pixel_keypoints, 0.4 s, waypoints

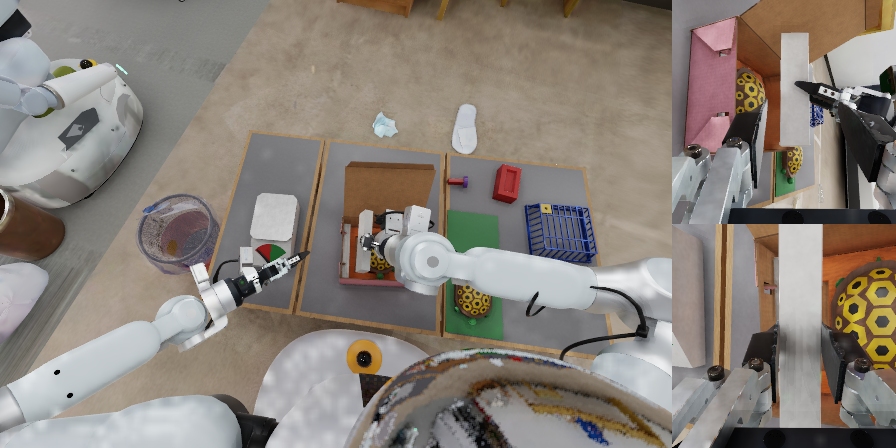R 80 42 829, -28 -6 96, 94 20 28, 24. L -79 78 768, 80 -39 46, 37 -29 -88, 46. Camera 1183, -1 -36 -93

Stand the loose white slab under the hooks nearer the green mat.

R570533503548525512559528502 L422585514466541501463549494
